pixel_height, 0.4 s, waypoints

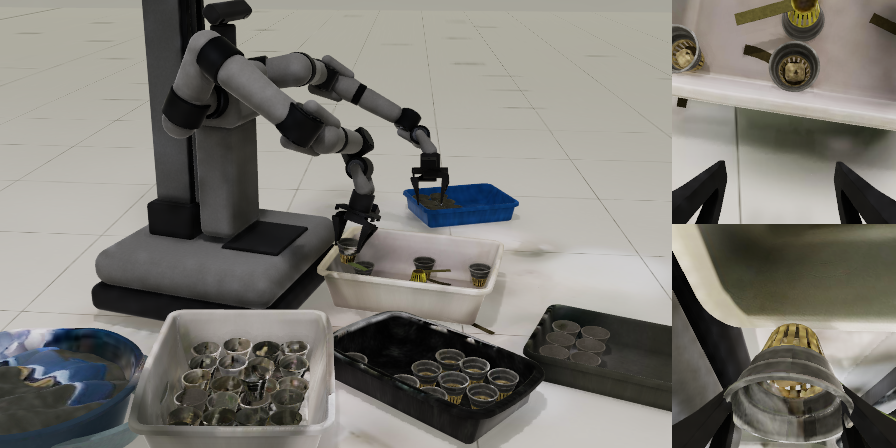R 30 702 1772, -28 94 -18, 89 19 -42, 55. L 266 694 2093, -3 87 -48, -99 5 15, 61. Camera 893, 0 34 94, 100 0 0

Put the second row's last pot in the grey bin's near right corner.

R347250159500508500459 L432187224488481507501
